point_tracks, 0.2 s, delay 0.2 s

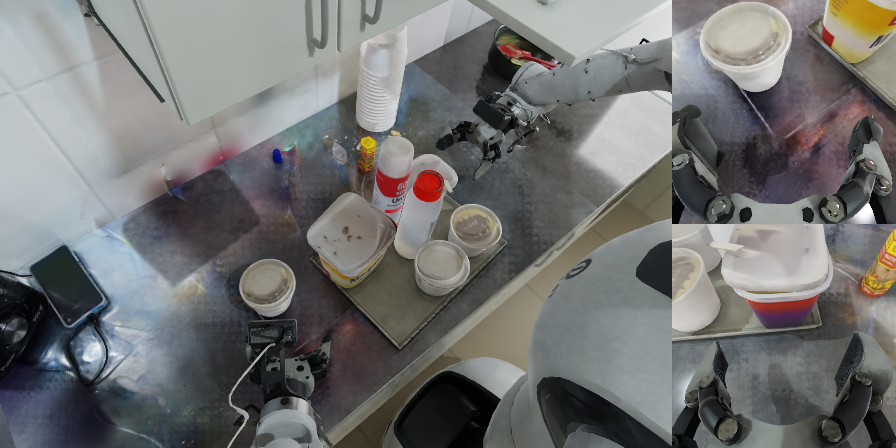R 260 -135 970, -74 67 2, -60 -69 41, 108. L -78 193 758, -6 -51 86, 100 -6 4, 120. Camera 820, 1 -52 -85
0: (495.2, 125.9, 0.967)
1: (475.3, 181.4, 0.944)
2: (434.0, 144.8, 0.995)
10: (288.3, 395.2, 0.655)
11: (330.9, 333.6, 0.761)
12: (249.6, 339.4, 0.756)

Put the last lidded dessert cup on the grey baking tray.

0: (495.2, 125.9, 0.967)
1: (475.3, 181.5, 0.943)
2: (433.9, 144.8, 0.996)
10: (264.2, 385.3, 0.665)
11: (307.8, 324.9, 0.772)
12: (226.9, 332.5, 0.764)
